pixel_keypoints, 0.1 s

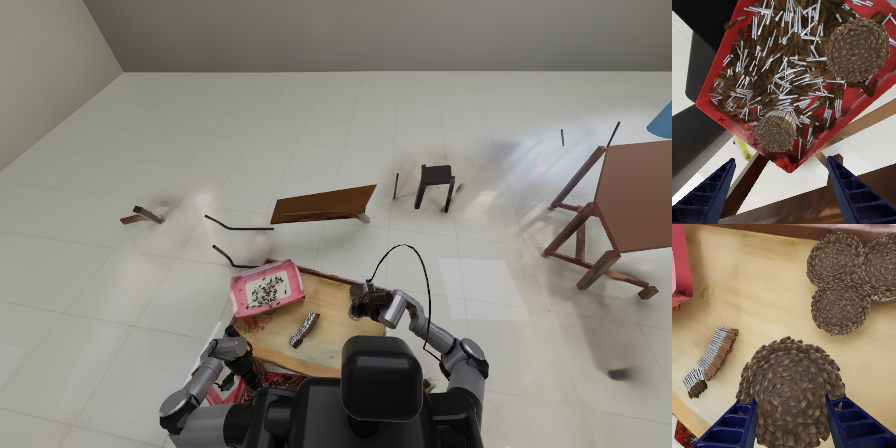R 92 374 1184, -39 24 89, 92 13 37, 48. L -308 661 1146, 26 80 55, -43 -41 80, 77. Camera 1302, -1 -64 -77

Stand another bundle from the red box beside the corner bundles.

R537629506521627514526626500 L416719501423722509426760501
